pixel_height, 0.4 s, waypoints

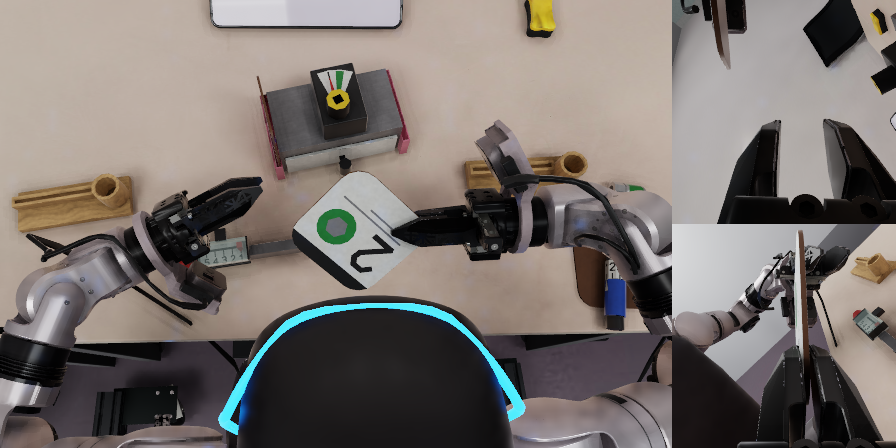R 64 481 146, -100 3 -5, -2 72 69, 3. L -85 493 189, 88 -7 47, -24 78 57, 25. Camera 671, 0 95 30, 100 0 0

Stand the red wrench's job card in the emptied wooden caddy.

R403229190500500500497 L268238186510553511501
